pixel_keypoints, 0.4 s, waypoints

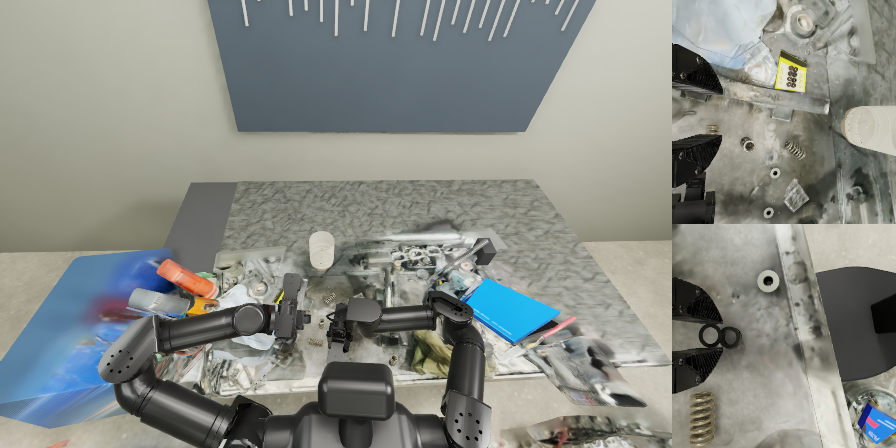R 10 468 1142, -2 68 73, -99 -14 10, 23. L -128 314 1021, 3 27 96, 100 6 -5, 40. Camera 1199, 3 -67 -74

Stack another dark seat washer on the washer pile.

R503670501506690501498688501 L456641500473640500452638500
